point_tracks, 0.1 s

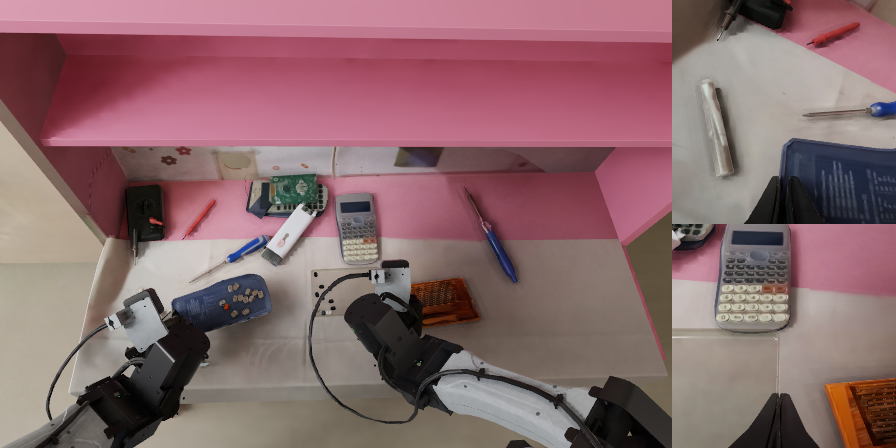R 81 118 838, -4 -41 91, 100 -5 2, 1. L -270 156 802, -19 -43 88, 89 -45 -3, 5. Camera 858, 5 -49 -87
0: (392.5, 335.8, 0.728)
1: (376.5, 292.9, 0.837)
2: (388.9, 292.2, 0.838)
10: (163.6, 368.2, 0.696)
11: (179.3, 314.6, 0.802)
12: (165.9, 321.4, 0.802)

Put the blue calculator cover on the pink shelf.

0: (401.1, 311.5, 0.668)
1: (381.0, 265.0, 0.773)
2: (393.8, 264.6, 0.775)
10: (148.9, 340.9, 0.642)
11: (172.2, 285.5, 0.746)
12: (160.9, 290.6, 0.748)
